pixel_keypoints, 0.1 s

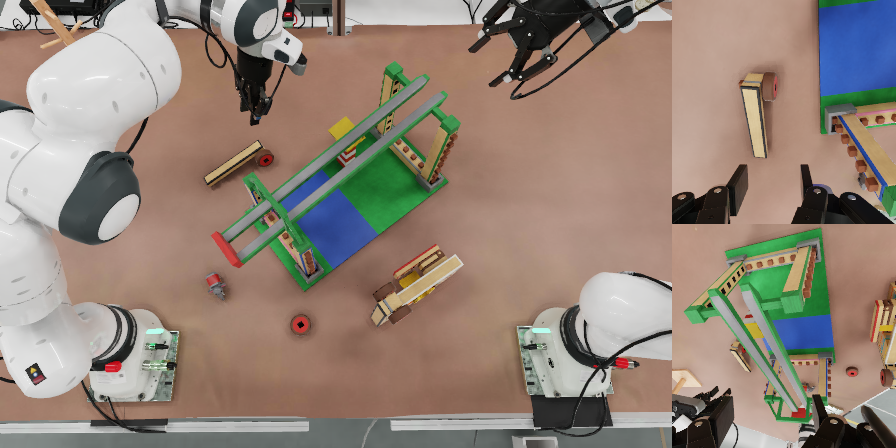R 265 -282 720, -57 40 72, 43 89 -15, 70. L -205 -262 953, -25 58 78, 54 75 -38, 47. Camera 1036, -1 -35 -94

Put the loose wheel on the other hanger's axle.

R697181490624235491655297496 L425275556425354542412326548
